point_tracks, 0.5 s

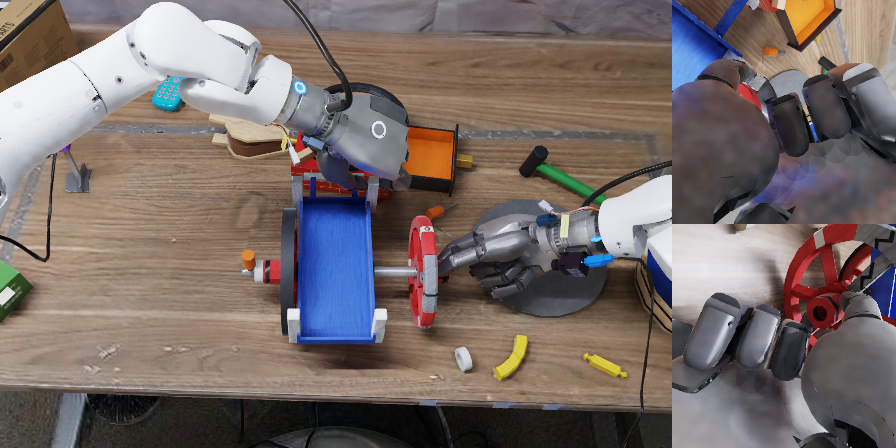R 140 66 884, -86 51 -4, -4 -14 -99, 31, tips -53 -140 239, -50 -181 238, -21 -141 139, -5 -146 136, 10 -155 126. L 50 -52 883, 6 24 97, 99 -13 -3, 13, tips -42 152 224, -43 174 224, -19 147 133, 3 148 132, 18 156 121. Camera 848, 1 -56 -83
0: (515.7, 227.6, 0.888)
1: (437.7, 274.4, 0.909)
2: (442.2, 272.1, 0.859)
3: (-0.053, -0.140, 0.239)
4: (-0.050, -0.181, 0.238)
5: (-0.021, -0.141, 0.139)
6: (-0.005, -0.146, 0.136)
7: (0.010, -0.155, 0.126)
10: (372.8, 154.2, 0.767)
11: (385.4, 183.6, 0.883)
12: (361.3, 186.7, 0.884)
13: (-0.042, 0.152, 0.224)
14: (-0.043, 0.174, 0.224)
15: (-0.019, 0.147, 0.133)
16: (0.003, 0.148, 0.132)
17: (0.018, 0.156, 0.121)

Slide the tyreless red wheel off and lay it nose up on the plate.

0: (570.0, 214.1, 0.846)
1: (498.5, 275.7, 0.865)
2: (501.7, 277.8, 0.845)
10: (375.1, 154.7, 0.767)
11: (381.4, 183.5, 0.883)
12: (366.6, 185.3, 0.883)
14: (-0.043, 0.173, 0.223)
